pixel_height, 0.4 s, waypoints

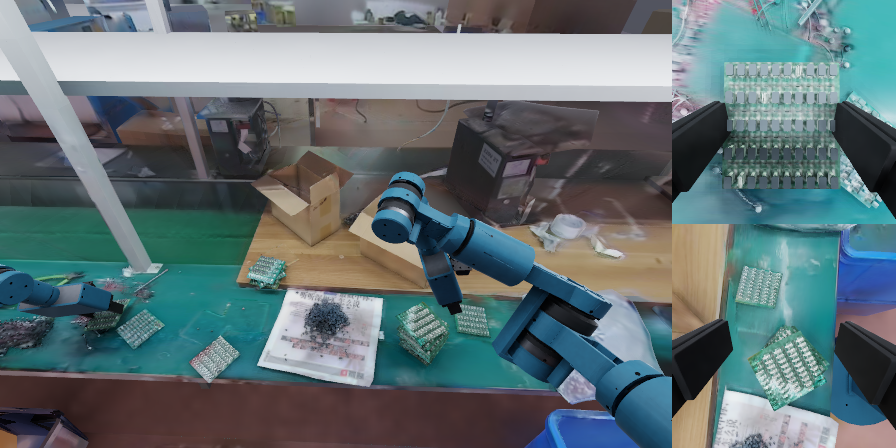R 240 551 426, 44 90 1, 1 0 -100, 72. L -599 701 488, 11 91 40, 99 -14 5, 69. Base. Camera 746, 0 64 77, 100 0 0

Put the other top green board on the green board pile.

R450293195500500500500 L091291122500499500475 B500500500
